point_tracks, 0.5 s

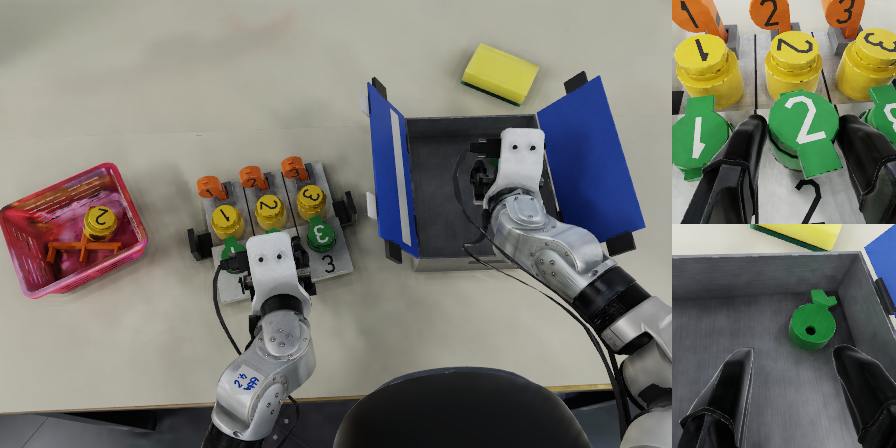R 219 -77 724, 10 -53 84, 100 6 -8, 47. L -76 30 685, -14 -61 78, 99 -16 6, 36. Camera 682, 0 -41 -91
0: (513.0, 212.8, 0.624)
1: (472.2, 166.0, 0.727)
2: (522.3, 168.2, 0.722)
10: (282.9, 317.2, 0.592)
11: (298.3, 243.9, 0.687)
12: (255.0, 250.7, 0.683)

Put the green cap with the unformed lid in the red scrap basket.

0: (509.2, 197.1, 0.635)
1: (480.4, 151.5, 0.739)
2: (529.6, 162.1, 0.731)
10: (282.9, 317.2, 0.592)
11: (284.5, 246.1, 0.686)
12: (269.0, 248.5, 0.684)
